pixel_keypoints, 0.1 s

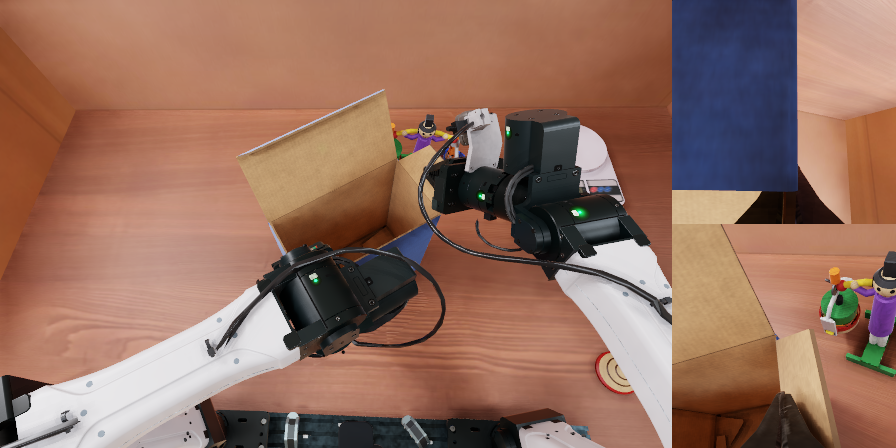R 144 -78 561, -46 -31 83, 89 -17 42, 0. L -68 54 537, -34 -26 90, -87 45 -19, 2. Camera 752, -4 -44 -90

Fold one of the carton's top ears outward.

R673441493600417493609409489 L476610501449560501459551500
